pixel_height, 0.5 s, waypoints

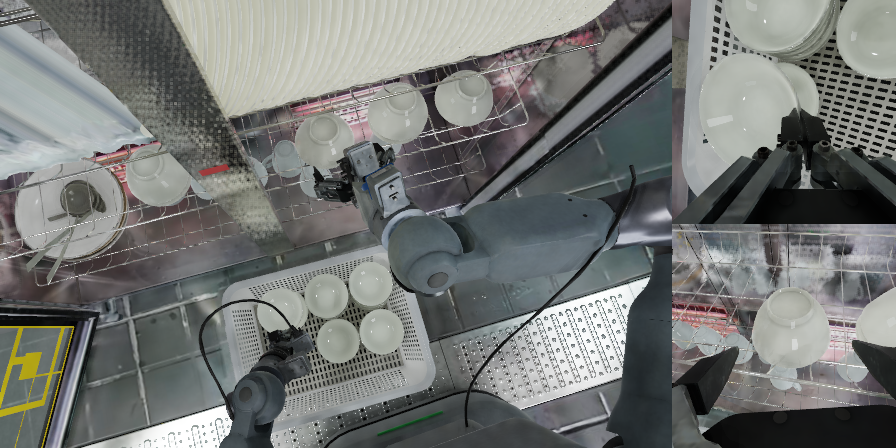R 7 758 299, -36 61 70, 89 0 46, 101. L -113 1168 -6, 10 90 42, 44 34 -83, 2. Camera 1318, 0 98 22, 100 0 0

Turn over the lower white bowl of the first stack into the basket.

R326137527500500500501 L294329094500503500498
